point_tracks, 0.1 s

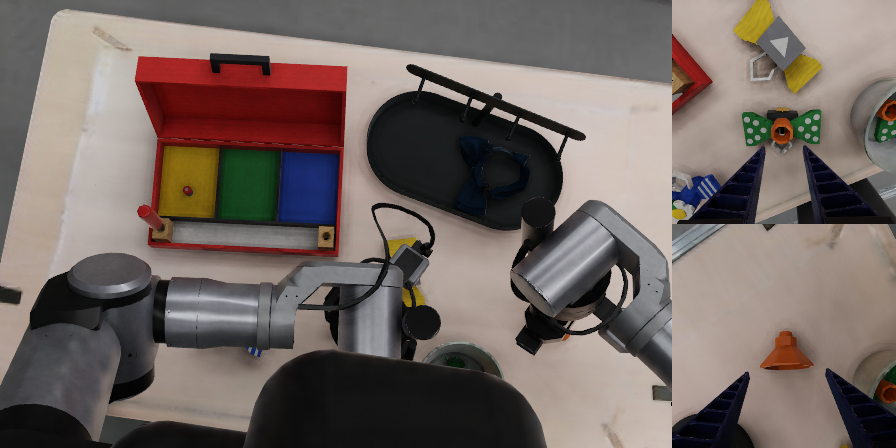R 301 126 1143, 24 36 90, -61 78 -15, 81. L 42 141 1140, 6 11 99, 80 59 -11, 42. Camera 1222, 0 -18 -98
0: (556.1, 291.5, 1.034)
1: (577.3, 287.0, 1.150)
2: (535.1, 346.1, 1.136)
10: (365.0, 328.7, 1.021)
11: (385.2, 341.1, 1.137)
12: (348.7, 314.0, 1.143)

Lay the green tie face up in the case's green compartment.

0: (556.2, 291.4, 1.034)
1: (577.6, 286.6, 1.150)
2: (534.9, 346.2, 1.135)
10: (362.9, 327.3, 1.036)
11: (383.6, 339.0, 1.152)
12: (346.9, 312.3, 1.159)
